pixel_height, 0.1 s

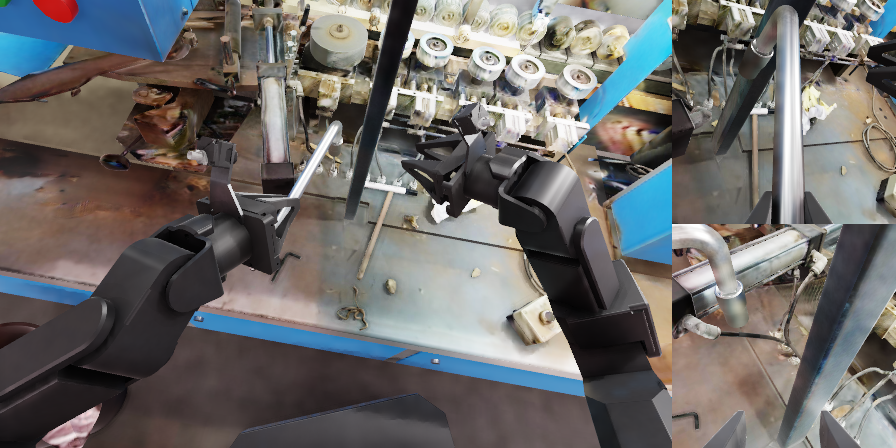R 153 404 312, -66 44 60, 62 -12 77, 33. L -22 391 218, 59 41 69, 80 -43 -42, 14. Camera 766, 8 89 44, 100 -9 0

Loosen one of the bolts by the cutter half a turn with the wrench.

R395157379507496495505 L274202359503505496486
